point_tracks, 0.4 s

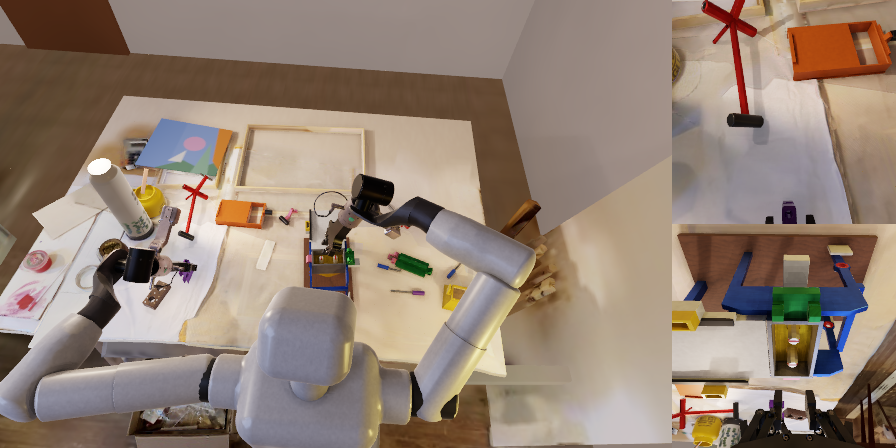R -25 59 1098, -41 53 74, 5 82 -57, 21. L -453 123 1217, 5 9 99, 99 15 -6, 32. Camera 1152, 3 -57 -82
0: (346.0, 222.1, 1.009)
1: (326.6, 239.7, 1.110)
2: (327.1, 252.8, 1.086)
10: (165.0, 265.8, 1.098)
11: (192.0, 266.7, 1.216)
12: (175.2, 263.9, 1.219)

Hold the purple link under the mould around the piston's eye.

0: (346.1, 222.2, 1.010)
1: (326.6, 239.6, 1.110)
2: (327.2, 253.0, 1.086)
10: (168.7, 265.6, 1.119)
11: (193.5, 266.3, 1.238)
12: (179.3, 263.9, 1.240)
